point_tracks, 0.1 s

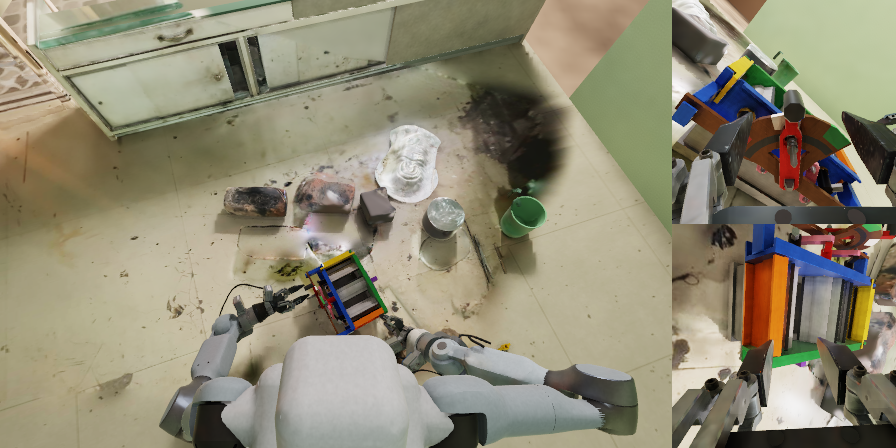R 162 328 1264, -48 -13 87, -45 -81 -37, 36. L -113 240 1338, 89 -41 18, 33 32 -89, 71. Camera 1509, 2 -41 -91
0: (406.0, 333.9, 1.160)
1: (386.8, 326.1, 1.275)
2: (380.0, 314.3, 1.254)
10: (274.0, 305.5, 1.316)
11: (308.0, 296.8, 1.298)
12: (301.7, 284.7, 1.378)

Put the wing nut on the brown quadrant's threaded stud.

0: (415.1, 334.2, 1.164)
1: (396.4, 327.4, 1.280)
2: (389.5, 315.1, 1.261)
10: (267.7, 306.5, 1.301)
11: (302.0, 297.5, 1.282)
12: (295.7, 285.1, 1.363)
